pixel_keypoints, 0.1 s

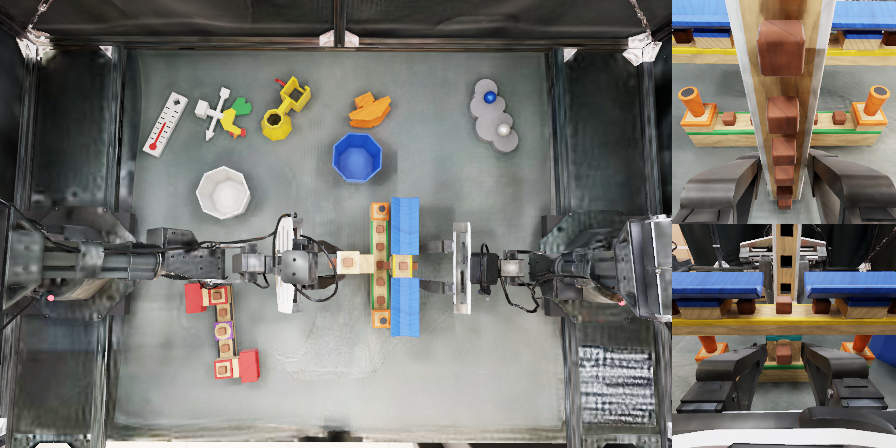R 120 72 784, -98 0 19, 2 -100 9, 31. L 5 69 783, 86 5 51, 0 100 -9, 31. Camera 864, 1 -10 -100

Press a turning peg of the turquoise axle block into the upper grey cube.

R635564505564580505564547503 L439559500503576501503543499
